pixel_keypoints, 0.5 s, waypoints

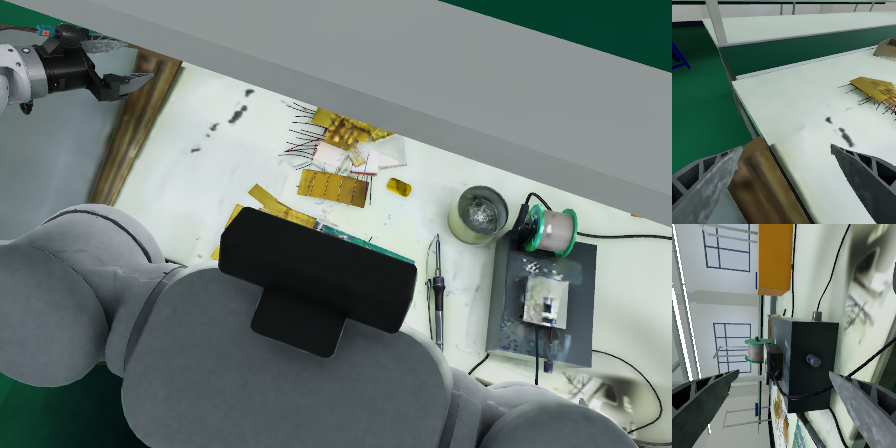R 331 268 689, 21 -85 49, -2 49 87, 82. L -346 -276 827, 66 -34 67, 64 72 -26, 83. Camera 834, 0 -26 -96

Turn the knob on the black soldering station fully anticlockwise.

R733891500747770500716787500 L353301568429332529411273549
